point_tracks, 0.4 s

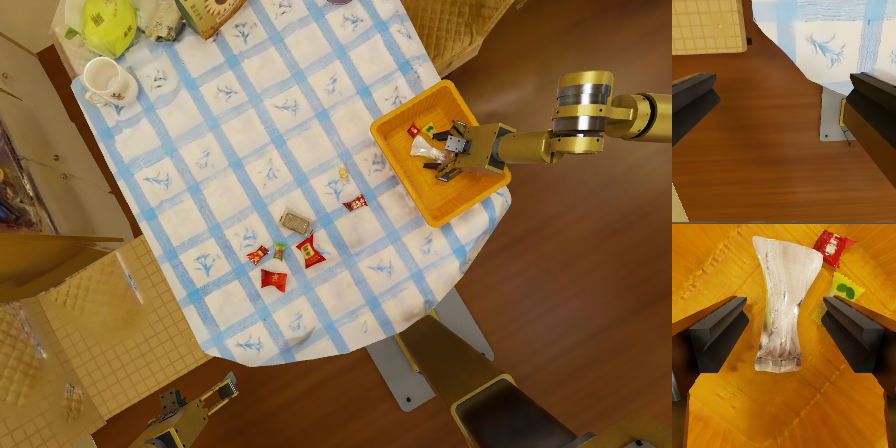R 226 -167 888, -30 -15 94, 28 -96 -6, 58. L -251 326 757, 2 3 100, 88 -47 0, 91. Camera 908, 0 -5 -100
0: (465.1, 150.5, 0.775)
1: (428.4, 168.3, 0.890)
2: (438.3, 135.8, 0.885)
10: (184.3, 417.8, 0.637)
11: (234.1, 375.5, 0.756)
12: (184.7, 401.9, 0.757)

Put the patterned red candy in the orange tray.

0: (457.1, 153.2, 0.724)
1: (418.5, 175.6, 0.837)
2: (424.6, 140.0, 0.834)
10: (184.2, 417.7, 0.637)
11: (234.0, 375.5, 0.756)
12: (184.6, 401.8, 0.757)
